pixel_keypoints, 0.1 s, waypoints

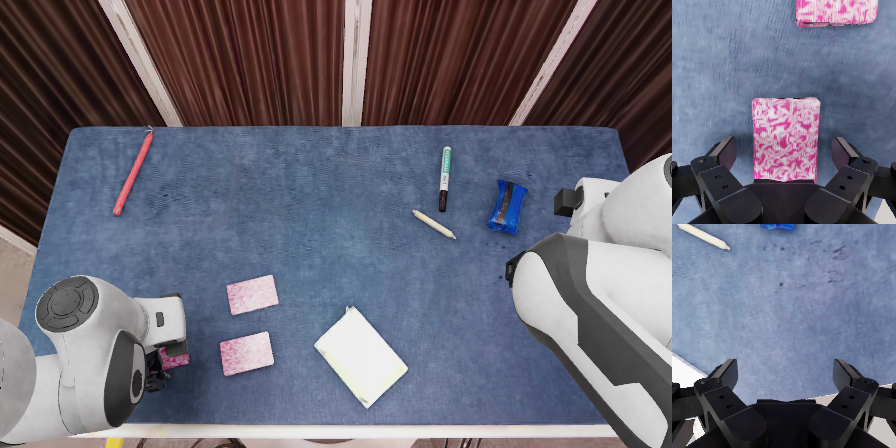R 306 96 703, -1 40 92, 98 18 -7, 85. L -307 222 849, -1 40 91, 23 89 -39, 84. Camera 884, 1 -40 -91

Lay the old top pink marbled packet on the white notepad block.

R747556505672586505745607503 L301668500328715509325661491
